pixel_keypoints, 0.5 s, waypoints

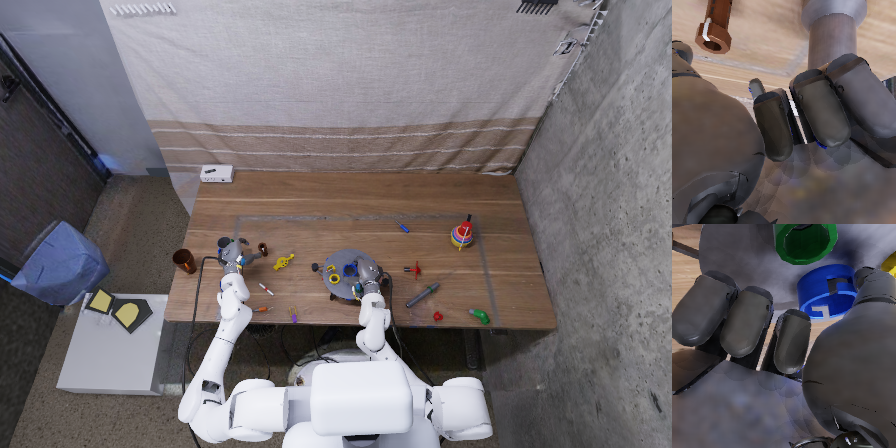R 56 179 1423, -40 23 89, -57 70 -43, 51, tips -54 -135 234, -54 -196 235, -22 -142 136, 2 -144 130, 17 -149 127. L -319 103 1475, 34 17 93, -77 -51 38, 56, tips -79 137 216, -78 205 217, -40 150 120, -16 154 117, 1 158 112. Camera 1402, -2 -54 -84

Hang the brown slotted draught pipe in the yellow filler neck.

R530566500517568493514576507i500500500r500500500 L402530511415528509426542513l500500500
